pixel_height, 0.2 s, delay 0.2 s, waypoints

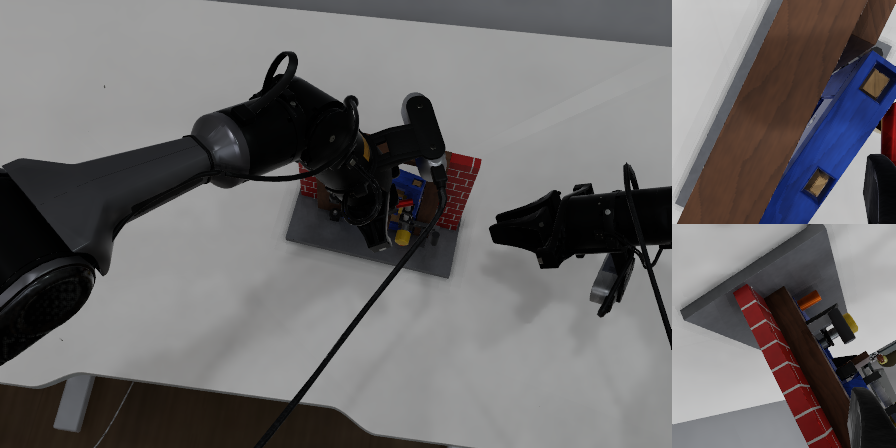R 193 759 320, -78 60 18, -51 -44 -74, 16. L 52 723 336, 35 93 9, 23 2 -97, 8. Camera 886, 0 92 40, 100 0 0

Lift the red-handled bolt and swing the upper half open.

R508230126500501499501 L361220162499547502496
